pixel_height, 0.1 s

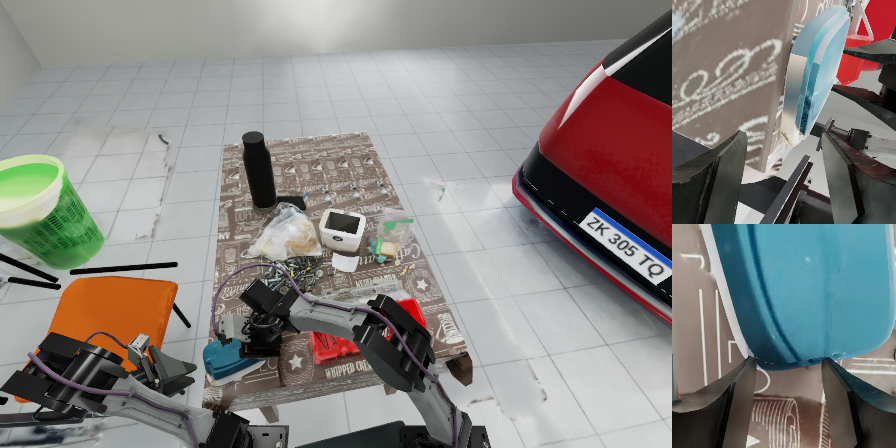R -169 835 300, -55 82 -14, -25 0 97, 47. L -340 849 240, 70 41 58, 31 -91 26, 54. Camera 867, 3 75 66, 100 -3 0

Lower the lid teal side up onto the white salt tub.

R259349020500504495500 L189374018500500500501
